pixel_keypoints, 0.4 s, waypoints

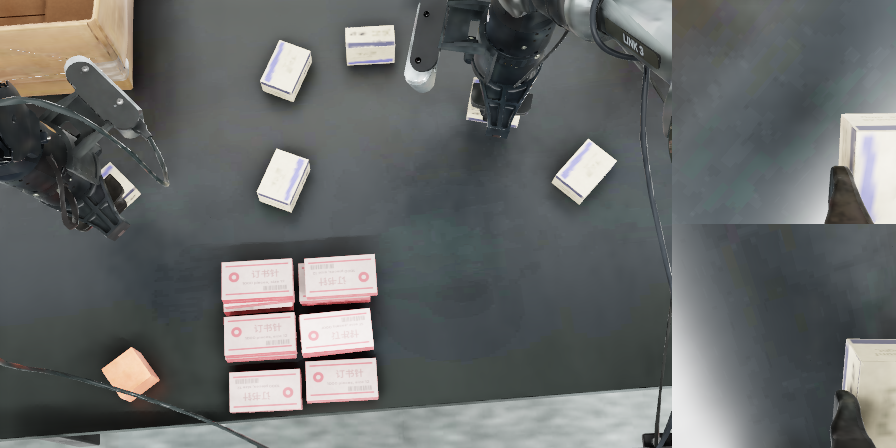R 160 -128 864, 4 31 95, 21 -93 29, 35. L -226 -30 836, 15 19 97, 71 67 -24, 36. Camera 853, -4 -31 -95

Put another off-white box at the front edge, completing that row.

R679205488657332491664267489 L207404500283479501250429499
